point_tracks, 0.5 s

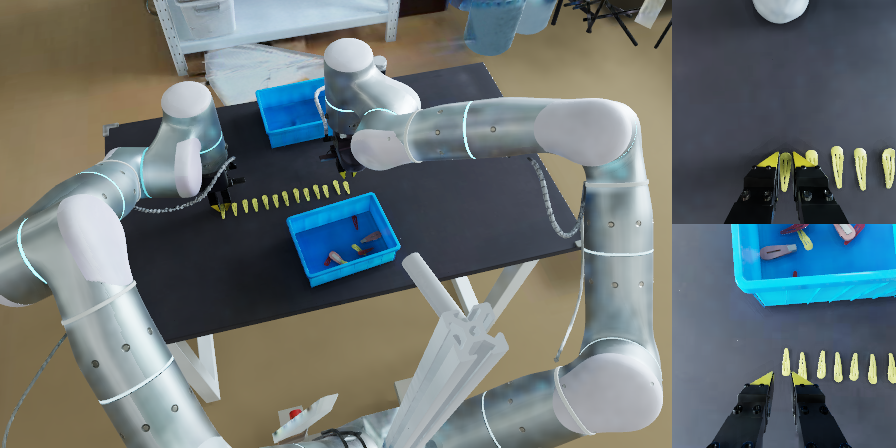R 30 -135 1315, 2 55 84, -96 23 -13, 17. L -292 -47 1306, 0 54 84, 98 -17 11, 12. Camera 1091, 0 -53 -85
0: (347.7, 139.8, 1.214)
1: (354.5, 170.0, 1.317)
2: (340.5, 173.2, 1.312)
10: (212.5, 177.0, 1.205)
11: (228.5, 204.6, 1.308)
12: (216.0, 206.8, 1.305)

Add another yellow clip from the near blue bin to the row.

0: (349.2, 162.6, 1.116)
1: (357.2, 189.1, 1.226)
2: (339.3, 200.2, 1.209)
10: (212.5, 176.9, 1.205)
11: (227.4, 204.8, 1.308)
12: (217.0, 206.6, 1.305)
